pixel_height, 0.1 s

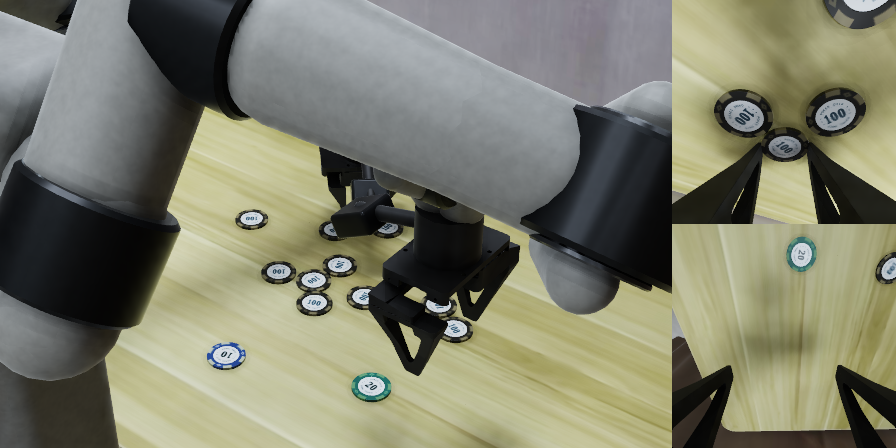R 94 633 737, 1 100 -2, 62 1 79, 89. L 31 755 1119, -1 99 15, -100 0 -7, 39. Camera 768, 0 57 82, 100 0 0

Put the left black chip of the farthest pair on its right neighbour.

R444337134 L362198022500500500495
